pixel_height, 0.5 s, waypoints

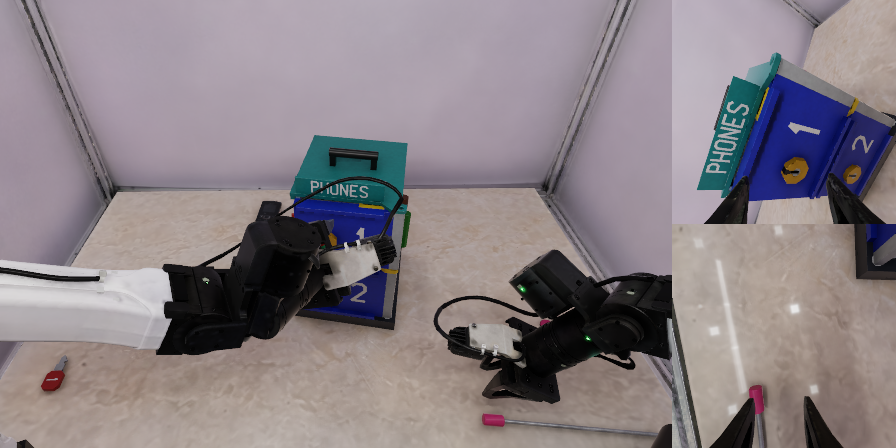R 229 585 337, -43 89 14, 17 -8 98, 37. L -1 415 445, 42 28 87, 33 84 -43, 59. Camera 664, 0 65 76, 100 0 0

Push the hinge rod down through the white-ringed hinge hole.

R504410045488489480501 L340232281462515465501
